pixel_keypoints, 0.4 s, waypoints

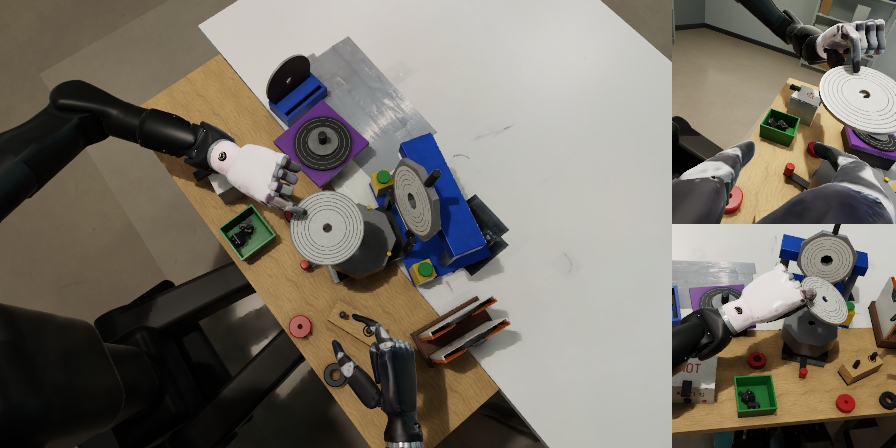R 16 162 693, -74 -57 35, 60 -80 -4, 41, tips -19 78 183, -19 135 191, -27 87 128, -44 92 126, -64 97 121. L -51 -17 723, 79 51 34, 29 17 -94, 6, tips -2 110 161, -4 144 167, 13 111 115, 30 104 112, 46 110 111. Camera 917, -1 -27 -96

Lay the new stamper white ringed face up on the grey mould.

R556743554488674500513637509t500501500i500498500 L403421499470484503467482496t500500500i500501500
